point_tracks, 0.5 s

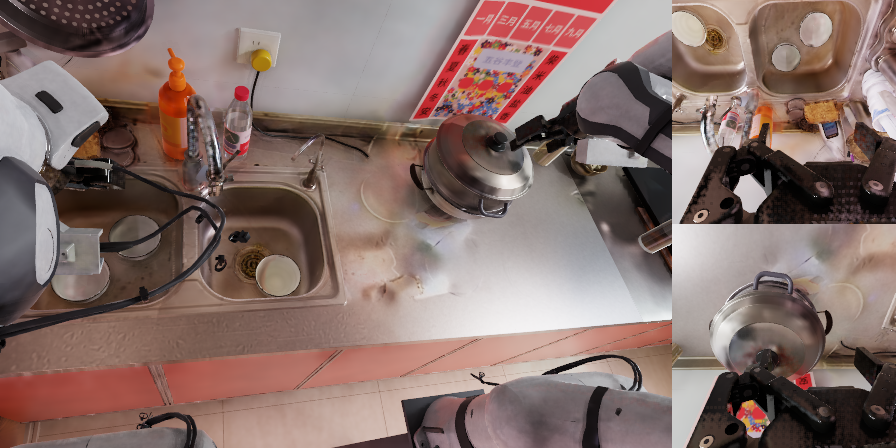R 394 -154 867, -30 26 92, -95 2 -32, 88. L -339 -53 533, -31 4 95, -95 -1 -31, 88. Camera 1051, 27 -49 -83
0: (578.0, 119.6, 0.757)
1: (550.4, 149.2, 0.884)
2: (507.8, 147.2, 0.850)
10: (29.1, 164.6, 0.419)
11: (14.1, 179.8, 0.517)
12: (113.0, 183.3, 0.550)

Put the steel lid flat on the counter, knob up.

0: (557.5, 78.7, 0.875)
1: (538.6, 118.8, 0.994)
2: (501.5, 118.0, 0.957)
